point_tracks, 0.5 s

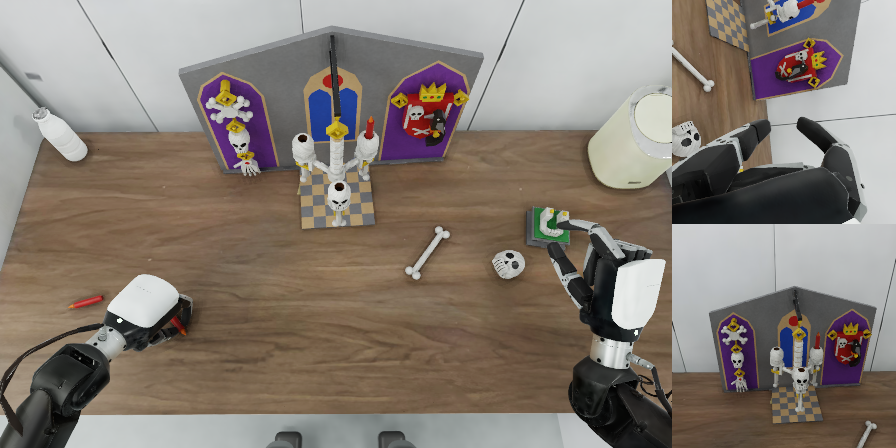R 321 17 649, -42 -61 67, 10 -77 -63, 25, tips -9 132 178, -6 178 172, -12 129 110, -34 125 105, -51 127 109. L -292 189 839, 16 58 80, 62 -69 38, 10, tips 50 142 167, 46 172 161, 41 131 105, 62 128 97, 78 128 96. Camera 849, 0 -41 -91
0: (630.7, 295.7, 0.568)
1: (552.7, 247.5, 0.663)
2: (565.5, 224.1, 0.635)
3: (-0.009, 0.132, 0.178)
4: (-0.006, 0.178, 0.172)
5: (-0.012, 0.129, 0.110)
6: (-0.034, 0.125, 0.105)
7: (-0.051, 0.127, 0.109)
10: (147.1, 296.4, 0.743)
11: (184.7, 319.6, 0.845)
12: (172.8, 331.9, 0.833)
13: (0.050, 0.142, 0.167)
14: (0.046, 0.172, 0.161)
15: (0.041, 0.131, 0.105)
16: (0.062, 0.128, 0.097)
17: (0.078, 0.128, 0.096)

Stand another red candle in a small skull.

0: (630.6, 295.7, 0.568)
1: (551.5, 249.4, 0.666)
2: (566.5, 222.1, 0.633)
4: (-0.005, 0.177, 0.172)
10: (142.9, 287.3, 0.712)
11: (184.0, 313.8, 0.811)
12: (175.7, 322.4, 0.804)
13: (0.050, 0.141, 0.167)
